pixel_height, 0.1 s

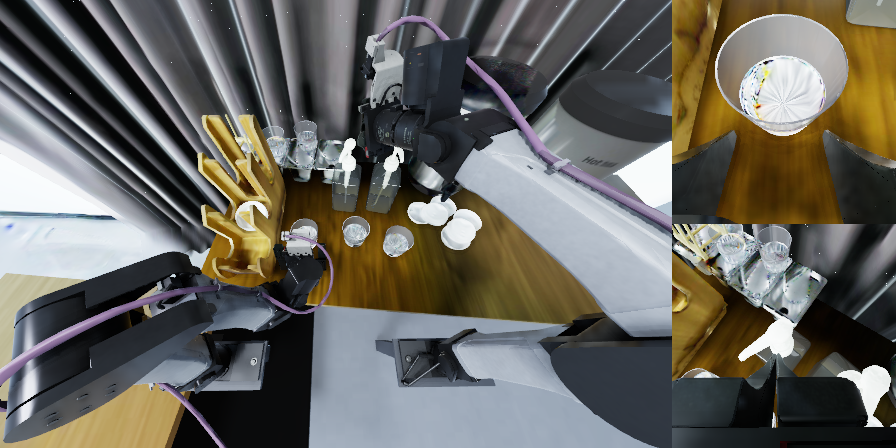R 58 279 391, -46 40 79, 86 0 51, 0. L -99 563 234, -2 35 94, 100 1 2, 87. Camera 586, 0 86 51, 100 0 0

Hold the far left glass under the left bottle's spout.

R361139309500500500500 L307241021499502500500
